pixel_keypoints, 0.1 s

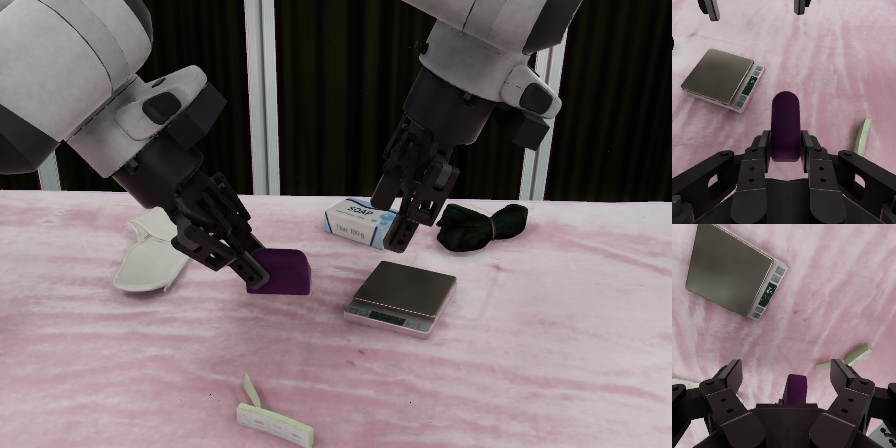R 52 -4 739, -40 82 42, 10 49 -87, 77. L -83 37 739, 64 70 31, -7 46 -89, 25. Camera 485, 0 -89 -46

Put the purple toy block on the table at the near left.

R604333519538459513569533514 L297441481384581496388565466
